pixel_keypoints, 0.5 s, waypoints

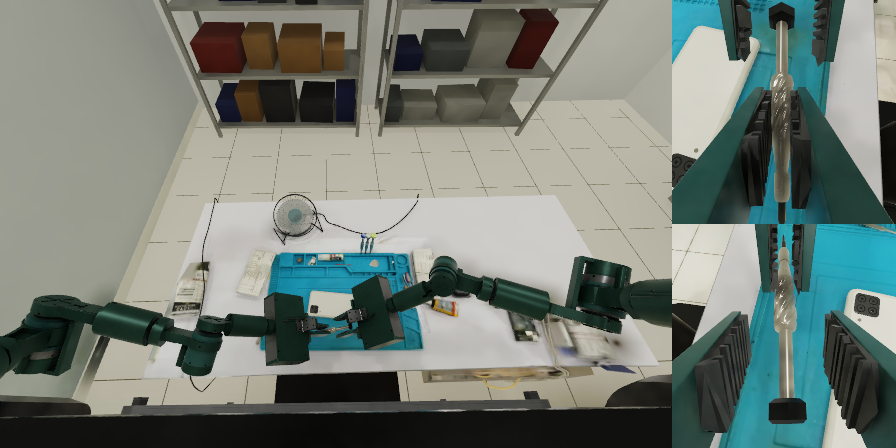R 13 271 727, -70 49 52, -17 -82 55, 36. L -34 279 725, 69 30 66, 17 81 -55, 10. Base. Camera 847, -1 -56 -83

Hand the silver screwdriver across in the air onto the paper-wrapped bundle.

R542630486508667489504639484 L450655500488665503487652497 B500500500
